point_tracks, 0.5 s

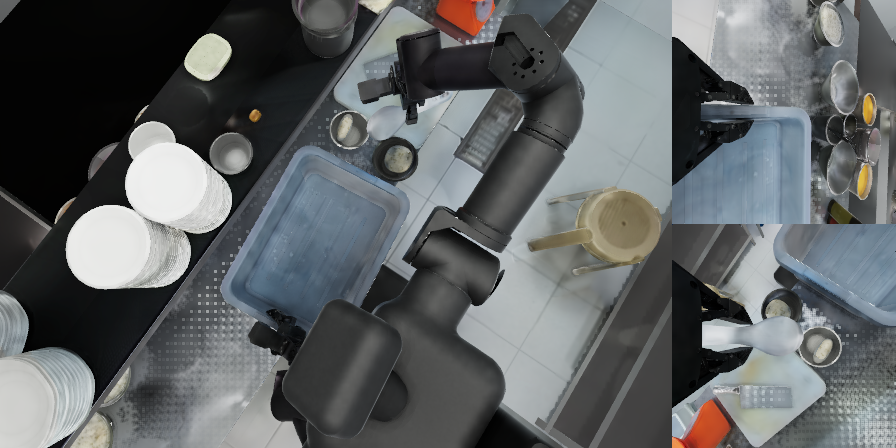R 203 -316 1108, 14 10 98, -17 -98 12, 45. L -191 271 1115, -51 -17 84, 48 -87 12, 30. Camera 1260, 0 -14 -99
0: (410.2, 93.5, 0.990)
1: (410.5, 122.5, 1.104)
2: (406.1, 100.8, 1.112)
10: (285.4, 337.4, 1.014)
11: (272.8, 312.1, 1.119)
12: (263.9, 327.9, 1.112)

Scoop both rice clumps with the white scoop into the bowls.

0: (399.0, 119.5, 0.946)
1: (390.9, 140.1, 1.064)
2: (389.3, 133.1, 1.066)
10: (285.4, 337.3, 1.014)
11: (270.1, 316.8, 1.117)
12: (266.6, 323.2, 1.114)
